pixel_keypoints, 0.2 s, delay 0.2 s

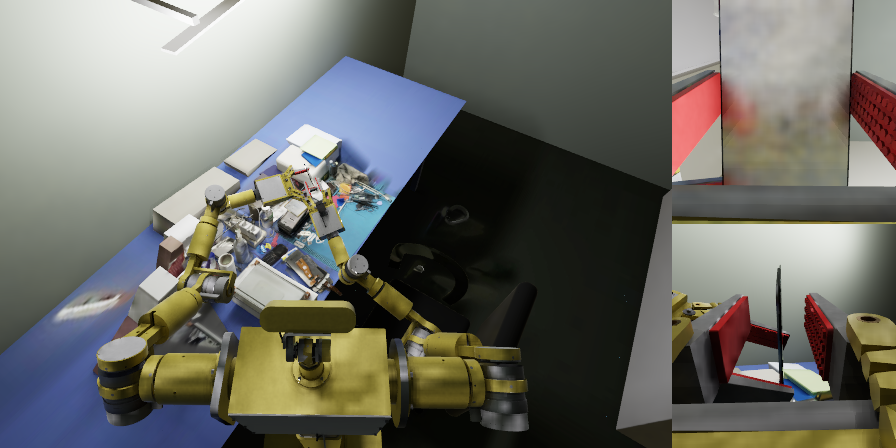R -84 -140 1310, -36 -87 34, 92 -39 -3, 34. L -91 -166 1386, 90 -30 31, -37 -91 20, 71. Camera 1312, 1 -57 -82

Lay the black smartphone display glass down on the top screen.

R498507466483460463501456470 L445446500472419499479447501
